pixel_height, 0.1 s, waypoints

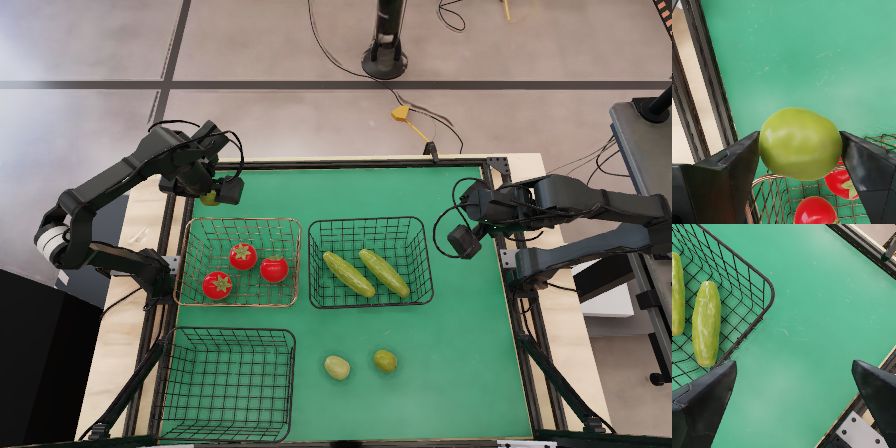R 279 810 383, -30 89 34, 73 -1 68, 79. L -315 876 487, 2 99 12, 98 0 -17, 53. Camera 1033, -1 90 43, 100 1 0

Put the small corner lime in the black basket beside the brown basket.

R466223223500500500501 L208216176500499500471
